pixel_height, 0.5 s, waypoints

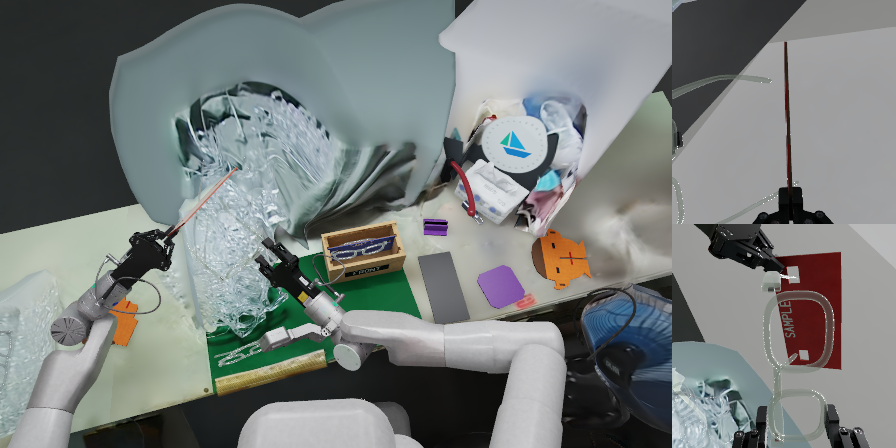R -146 868 362, -72 -20 67, 46 -86 24, 46. L -314 802 377, 74 -34 59, -65 -57 50, 3. Camera 1133, -1 90 44, 100 1 0

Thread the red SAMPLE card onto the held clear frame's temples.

R265253265500500500455 L175245318495499491497
